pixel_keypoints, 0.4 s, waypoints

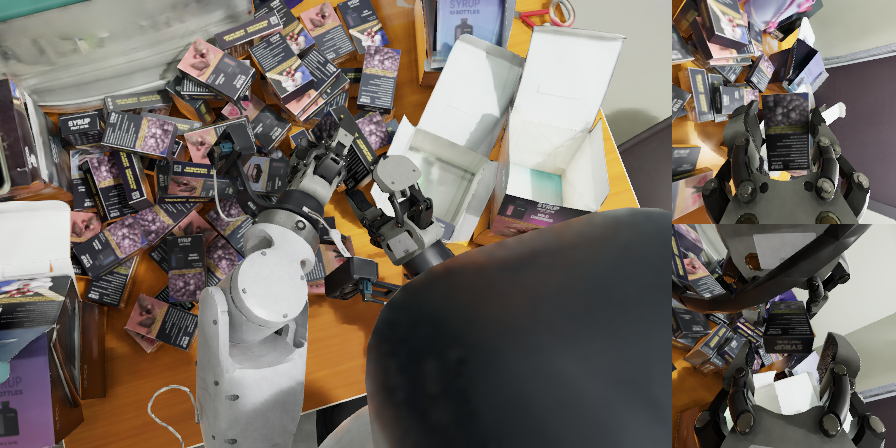R 39 -58 845, -57 -82 8, 47 -40 -79, 77. L -2 -105 845, 33 -74 58, 47 -41 -78, 56. Camera 1022, 0 -20 -98

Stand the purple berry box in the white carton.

R585543500512447494546400508 L464479500513351503486393497
